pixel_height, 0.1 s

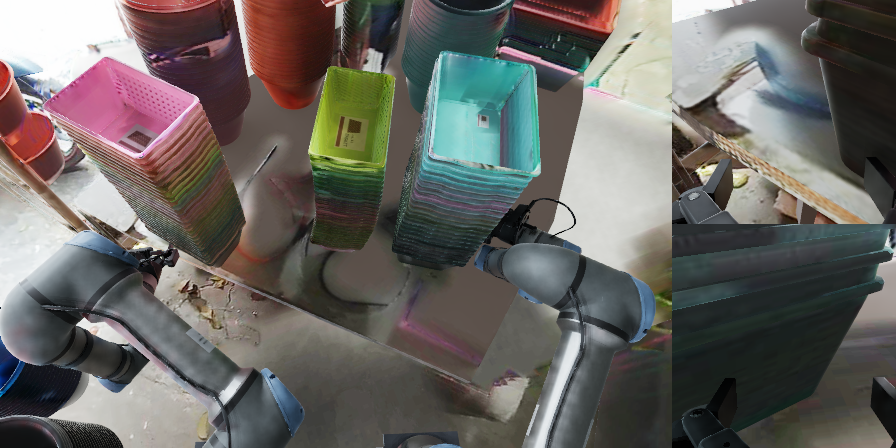R 450 1114 639, -70 33 64, 68 1 74, 88. L -538 1155 530, -15 51 84, 98 -1 19, 87. Camera 1188, 2 88 47, 100 -2 0

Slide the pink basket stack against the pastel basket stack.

R470212081501499500500 L156245039501503501500
